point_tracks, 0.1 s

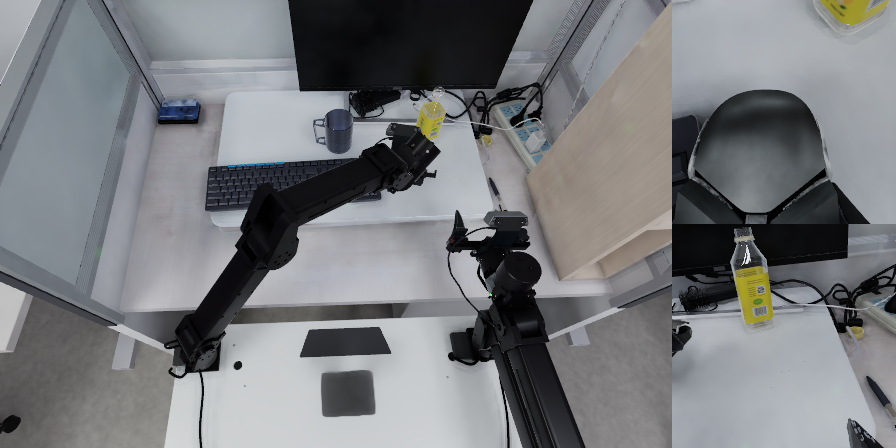R 305 -18 814, -8 -80 59, 99 0 14, 87. L 148 -137 925, 11 -25 96, 98 16 -7, 61. Camera 816, 0 -47 -88
0: (496.0, 264.0, 0.744)
1: (454.1, 215.6, 0.807)
2: (500.8, 215.9, 0.822)
10: (399.1, 174.1, 0.809)
11: (413.0, 170.7, 0.922)
12: (380.2, 165.7, 0.927)

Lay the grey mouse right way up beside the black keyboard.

0: (496.1, 263.9, 0.744)
1: (454.1, 215.6, 0.807)
2: (500.8, 215.8, 0.822)
10: (406.4, 181.9, 0.834)
11: (416.5, 178.8, 0.948)
12: (389.7, 174.2, 0.952)
